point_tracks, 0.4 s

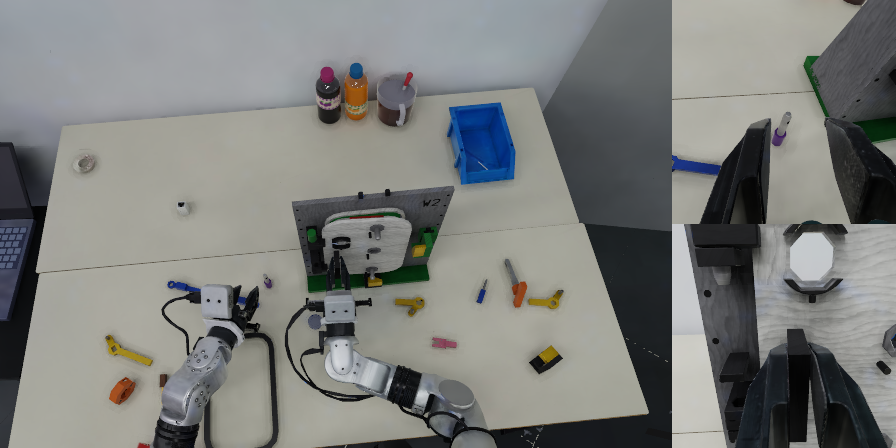R 2 70 902, -5 -95 32, 100 -5 1, 10. L -165 124 931, 23 -59 77, 96 3 -27, 30. Camera 1017, -2 -44 -90
0: (340.8, 331.5, 0.864)
1: (328.7, 263.8, 0.902)
2: (345.4, 262.9, 0.902)
10: (220.0, 341.1, 0.839)
11: (259.2, 291.9, 0.924)
12: (234.5, 290.2, 0.938)

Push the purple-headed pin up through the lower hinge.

0: (340.7, 331.5, 0.864)
1: (331.4, 263.6, 0.902)
2: (342.6, 263.0, 0.902)
10: (230.9, 345.1, 0.892)
11: (260.7, 295.0, 0.979)
12: (235.6, 294.5, 0.987)
